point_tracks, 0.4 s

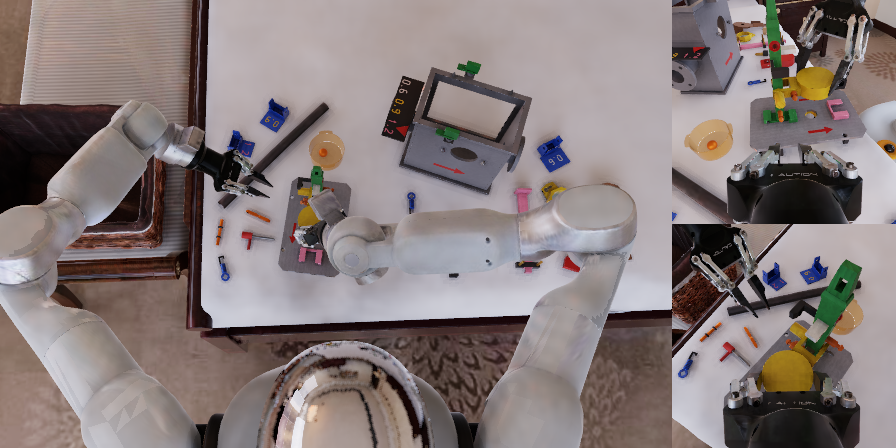R -48 -7 1214, -28 -14 95, 84 -51 17, 64. L -147 -71 1250, 73 37 58, -25 93 -27, 23. Camera 1278, 1 -31 -95
0: (328.4, 229.4, 1.100)
1: (295.6, 231.1, 1.206)
2: (329.9, 210.6, 1.221)
10: (219.8, 166.9, 1.181)
11: (264.3, 200.0, 1.244)
12: (270.0, 181.5, 1.256)

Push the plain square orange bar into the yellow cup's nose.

0: (328.4, 229.5, 1.100)
1: (304.1, 226.1, 1.210)
2: (321.6, 215.6, 1.217)
10: (206.6, 166.3, 1.204)
11: (242.8, 202.5, 1.281)
12: (250.6, 184.7, 1.293)
